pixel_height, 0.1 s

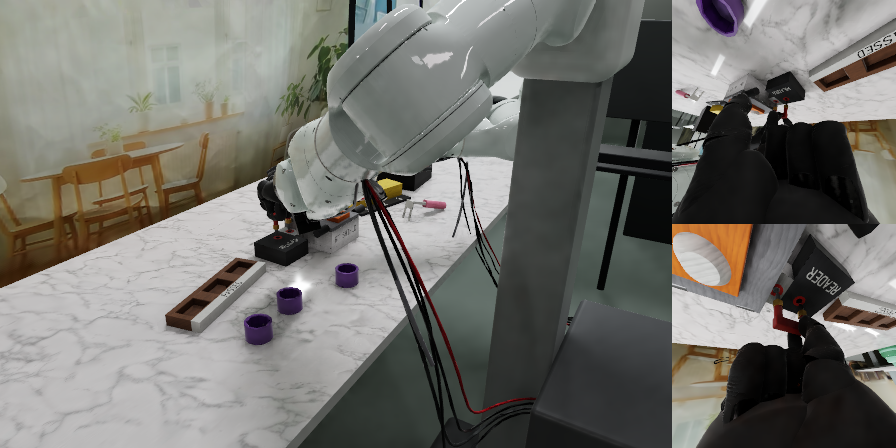R -130 409 1025, -36 80 -48, 82 2 -58, 10, tips 10 -126 195, 6 -149 193, -9 -122 125, 3 -126 100, 12 -121 79. L -63 369 905, 37 76 53, -82 0 58, 35, tips -25 117 220, -20 160 201, -22 125 120, -8 126 111, 4 126 102. Camera 496, 0 39 92, 100 1 0

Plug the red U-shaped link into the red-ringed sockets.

R277217079500500499490t500500500i500500500 L304218127500500500499
